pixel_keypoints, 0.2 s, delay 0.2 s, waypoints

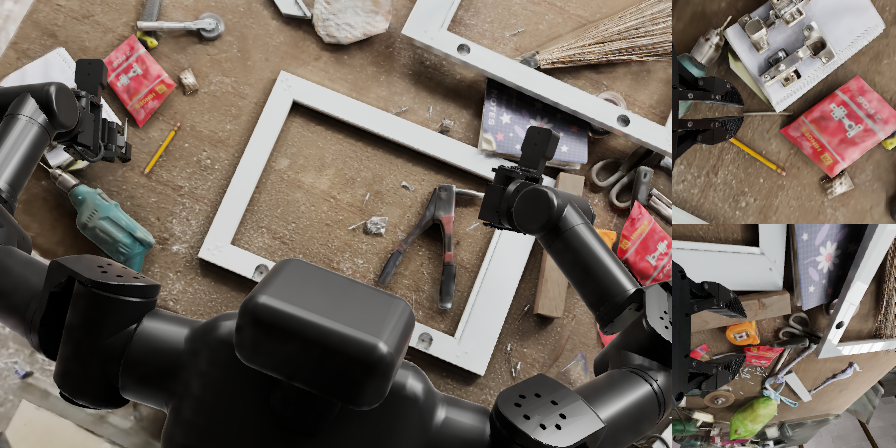R 428 -14 1414, 68 11 72, 68 24 -69, 55. L -426 -134 1524, 0 14 99, 100 1 0, 15. Camera 1525, 0 -17 -99

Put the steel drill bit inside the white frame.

R728479515747483510785498503 L264375500289398500275397500
